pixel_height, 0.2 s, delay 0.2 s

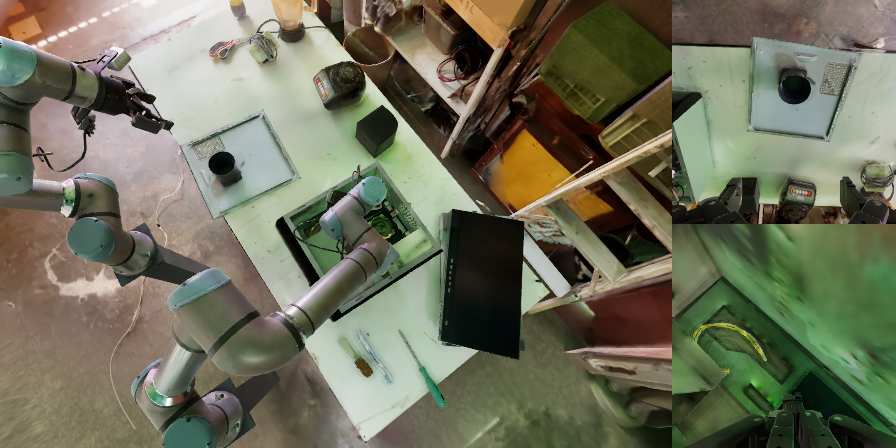R 17 1119 358, -26 96 8, 27 0 96, 3. L -426 717 496, 40 87 28, -59 1 81, 87. Camera 1158, 0 96 28, 100 0 0

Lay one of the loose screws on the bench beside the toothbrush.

R348219074500500500497
